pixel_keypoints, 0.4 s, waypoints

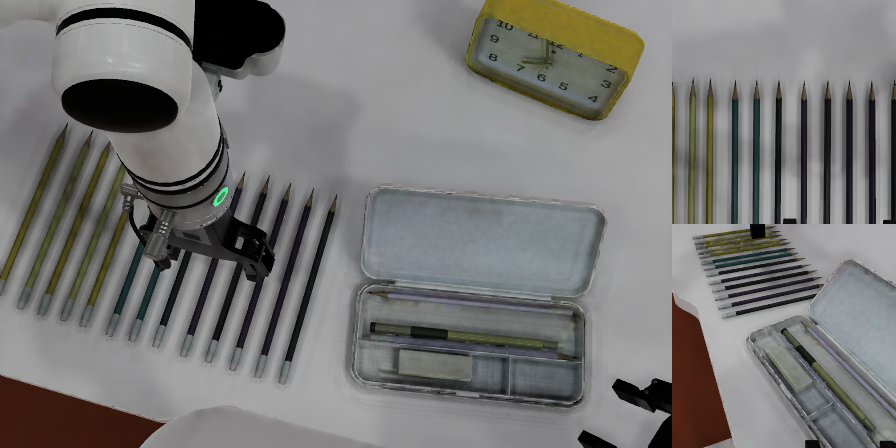R 216 151 661, -59 -21 78, 60 -75 26, 43. L -97 25 675, 0 33 95, 96 25 -9, 60. Camera 752, 0 -33 -94

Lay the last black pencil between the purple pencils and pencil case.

done
